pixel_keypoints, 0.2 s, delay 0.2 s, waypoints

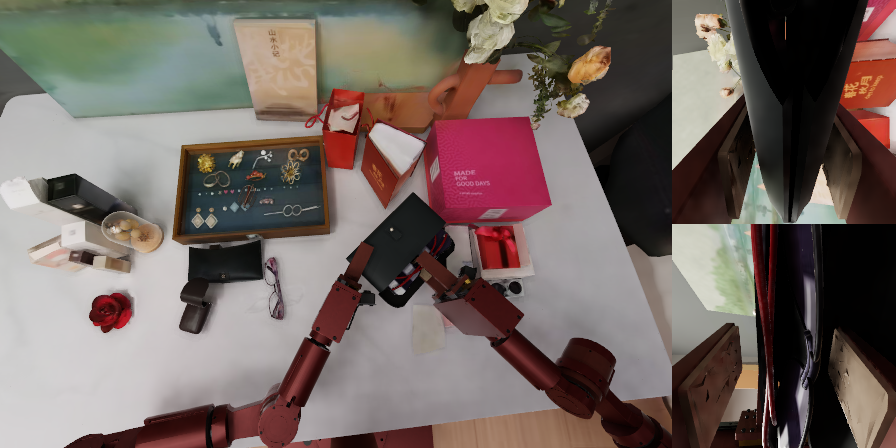R 146 67 502, -70 -67 23, 0 32 95, 39. L 46 50 503, 46 -85 26, -5 26 96, 25. Camera 683, 0 -33 -95

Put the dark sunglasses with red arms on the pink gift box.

R644637497590555502582564493 L493641505525547498527540521
